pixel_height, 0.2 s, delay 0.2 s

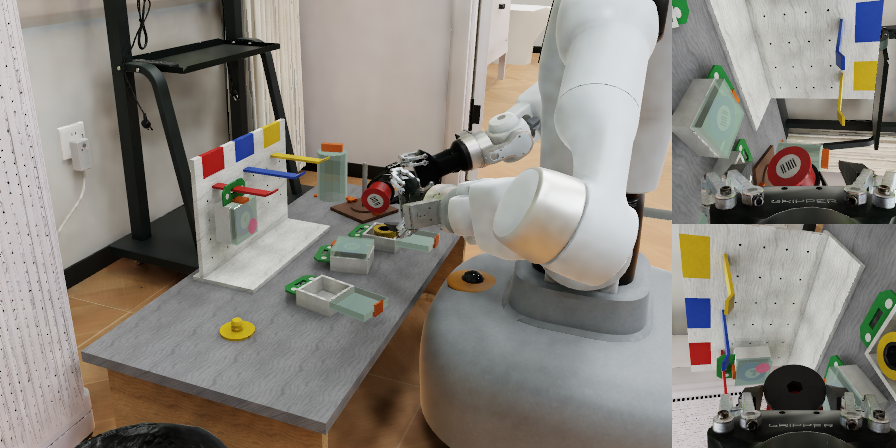R 97 473 1318, -91 34 -22, 33 94 8, 60. L 90 456 1206, -45 28 85, -14 -96 24, 83. Camera 877, 0 38 92, 100 0 0

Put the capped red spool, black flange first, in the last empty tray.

R377189416477509502486 L388196434510490481499
